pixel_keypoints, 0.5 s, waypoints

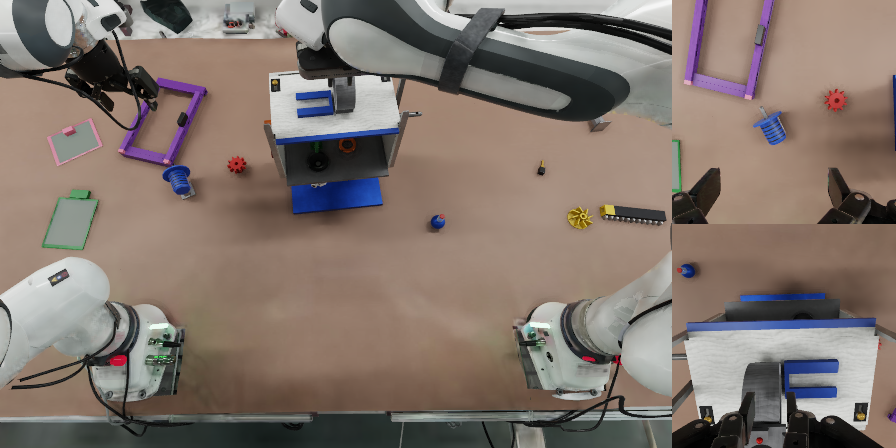R 5 -256 603, 0 18 98, -99 11 -2, 27. L -427 -244 735, 1 34 94, 100 -1 0, 86. Camera 935, -1 -35 -94

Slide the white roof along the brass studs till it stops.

R505291584510358562499359562 L263263500
